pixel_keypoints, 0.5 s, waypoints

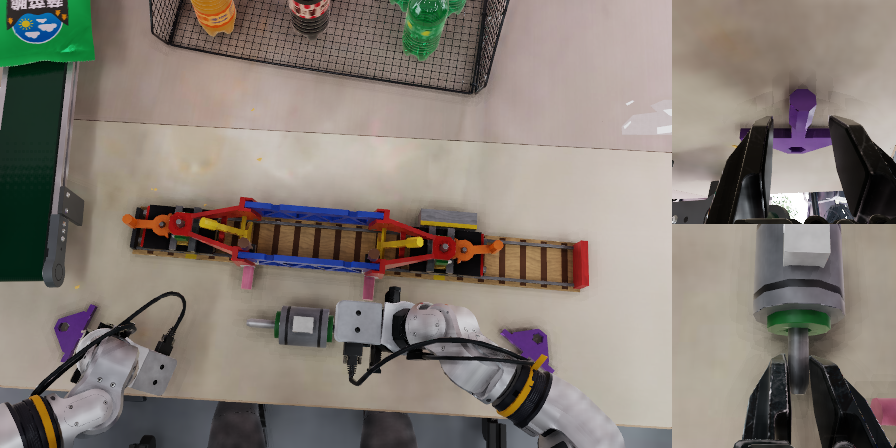R 19 144 807, -60 16 78, 7 -96 25, 12. L -323 165 814, -41 5 91, -39 89 -23, 30. Camera 850, 0 -26 -97

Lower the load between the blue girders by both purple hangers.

R575655500514668502514646498 L272696508263688511270667503
